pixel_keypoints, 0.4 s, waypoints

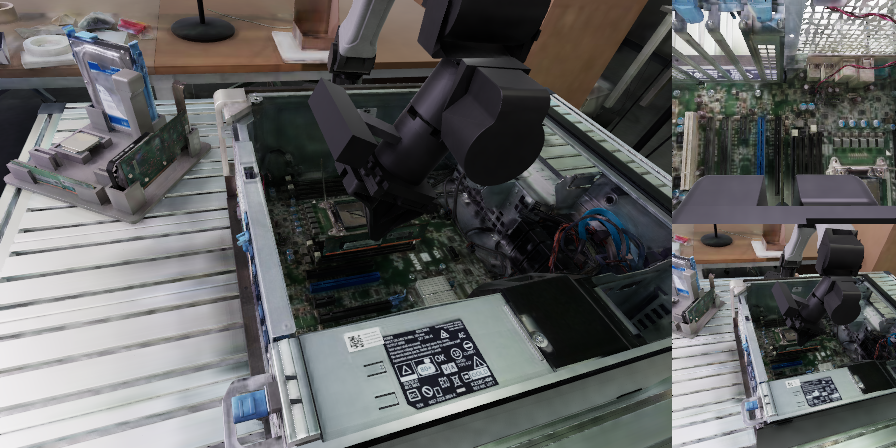R 51 10 437, -52 67 53, -28 -72 64, 0. Camera 398, 11 -69 -71

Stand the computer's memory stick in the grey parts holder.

R612382490547512486541495488
